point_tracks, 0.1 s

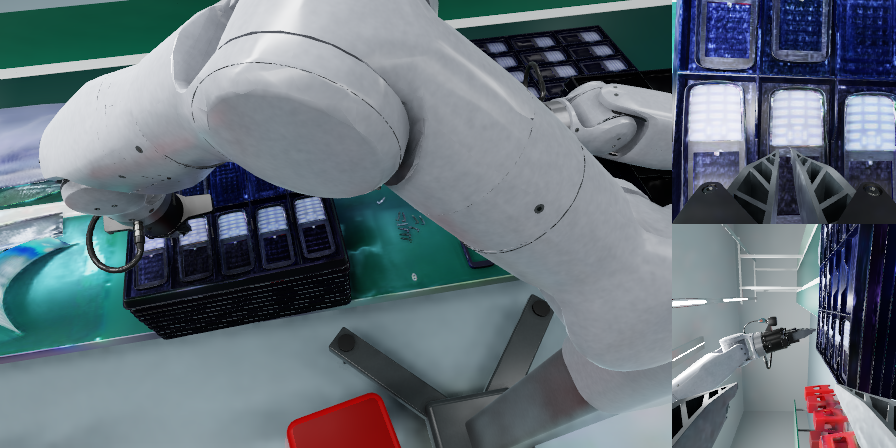R 170 -129 672, -98 16 -10, 1 56 83, 65. L -239 20 677, -5 32 94, 97 -20 12, 8. Camera 762, -1 -56 -83
0: (522.1, 128.1, 0.684)
1: (453.6, 118.2, 0.637)
2: (442.4, 158.3, 0.707)
10: (153.0, 209.0, 0.564)
11: (189.3, 235.1, 0.679)
12: (170.8, 238.8, 0.676)

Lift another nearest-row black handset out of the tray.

0: (522.0, 128.2, 0.684)
1: (453.7, 117.8, 0.636)
2: (442.3, 158.6, 0.708)
10: (149.1, 210.1, 0.564)
11: (185.7, 236.2, 0.679)
12: (167.6, 239.7, 0.676)
